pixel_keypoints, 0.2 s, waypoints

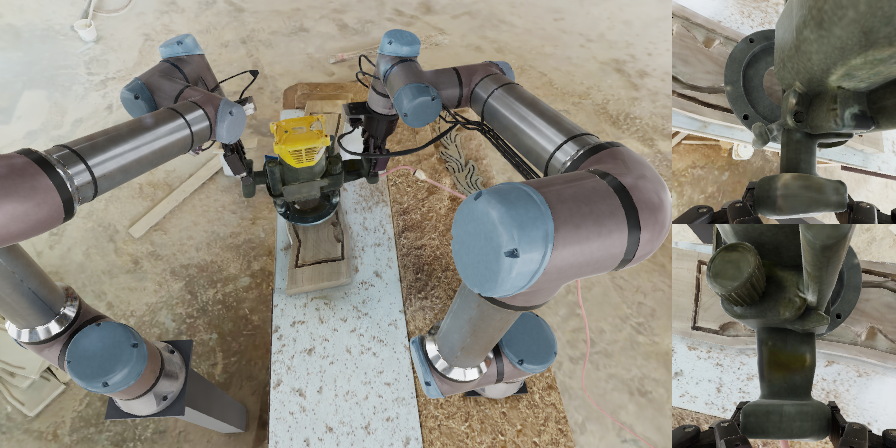R 82 -146 1013, -12 62 77, -20 -78 60, 63. L -214 -120 993, 29 72 63, 20 60 -78, 60. Camera 990, 1 -51 -86

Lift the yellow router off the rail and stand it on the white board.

R550408442540476459537455437 L387407444410480464410465434
